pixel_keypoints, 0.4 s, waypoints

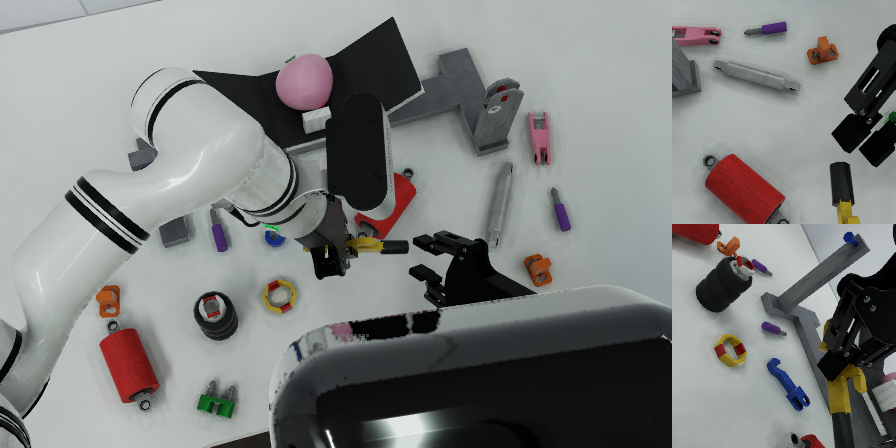R 92 36 855, -65 -38 66, 9 -90 -43, 28. L 10 23 858, 33 28 90, 6 95 -31, 7. Camera 922, 0 -37 -93

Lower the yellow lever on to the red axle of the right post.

R660623506567577507573510504 L467484500511549501509520499
